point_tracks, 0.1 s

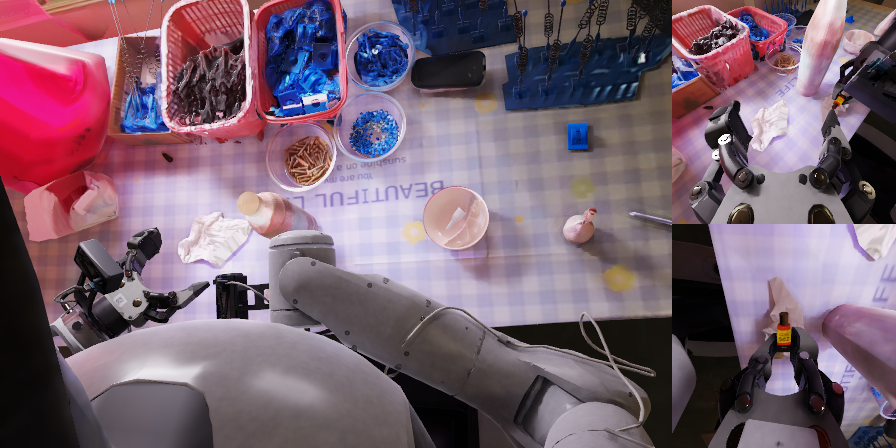R -48 93 880, -5 13 99, -8 -99 12, 18. L -223 49 841, 71 -63 31, 70 63 -32, 99. Camera 861, -26 -18 -95
0: (304.9, 282.6, 0.761)
1: (305.7, 297.2, 0.878)
2: (304.0, 272.5, 0.882)
10: (114.9, 313.9, 0.804)
11: (209.0, 285.1, 0.821)
12: (158.4, 231.7, 0.860)

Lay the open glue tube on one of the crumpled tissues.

0: (305.3, 282.1, 0.762)
1: (306.9, 300.8, 0.878)
2: (304.6, 267.8, 0.884)
10: (114.6, 313.7, 0.804)
11: (208.9, 285.0, 0.821)
12: (158.0, 231.4, 0.860)
